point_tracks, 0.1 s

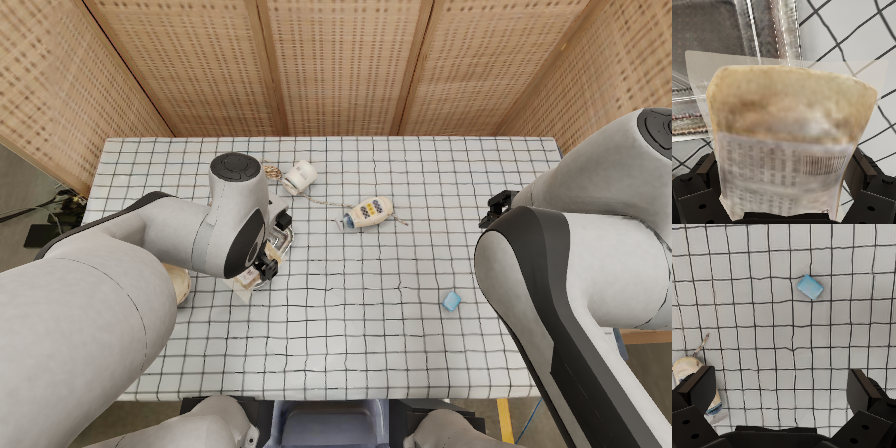R 255 46 557, -2 34 94, -5 94 -34, 85. L -190 93 745, -14 54 83, 79 57 -23, 72. Camera 847, 1 -39 -92
0: (529.0, 227.8, 0.444)
1: (485.0, 222.1, 0.575)
2: (491.6, 282.7, 0.539)
10: (247.3, 238.7, 0.645)
11: (266.8, 277.7, 0.734)
12: (236.6, 253.3, 0.755)

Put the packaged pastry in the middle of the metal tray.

10: (237.0, 220.6, 0.669)
11: (256.9, 260.8, 0.758)
12: (227.5, 238.0, 0.779)
